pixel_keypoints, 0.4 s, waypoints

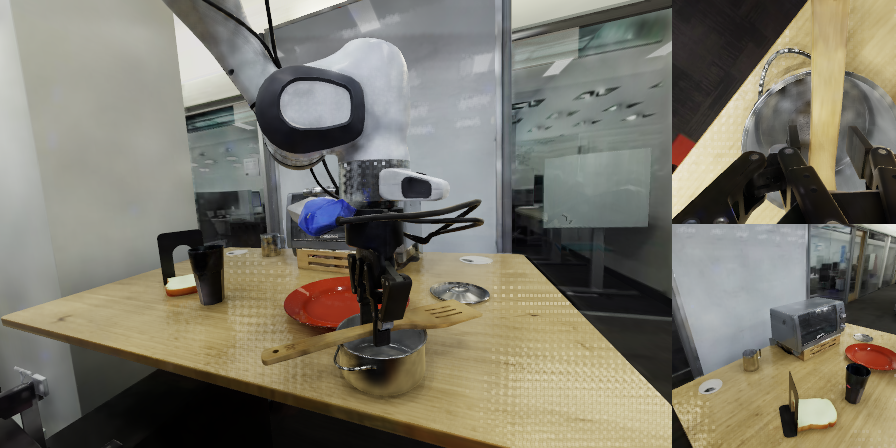R 51 140 368, 2 99 12, -29 -11 95, 40. Camera 250, -7 -99 -13

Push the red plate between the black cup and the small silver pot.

R548463566558601560537580562
